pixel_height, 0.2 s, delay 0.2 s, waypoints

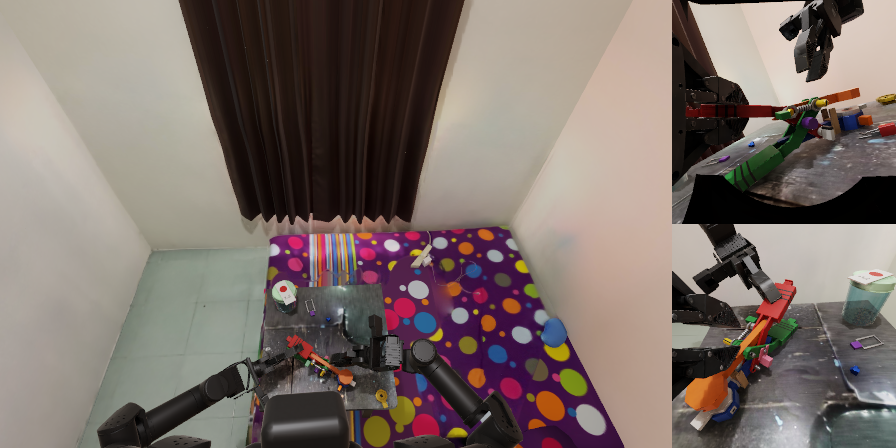R 27 1215 407, -70 70 12, 70 71 -1, 24. L -105 1236 459, 84 16 52, -30 94 18, 16. Camera 1335, 2 76 65, 100 -2 0

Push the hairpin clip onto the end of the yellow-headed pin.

R333383119528499453501 L299348100500500500484
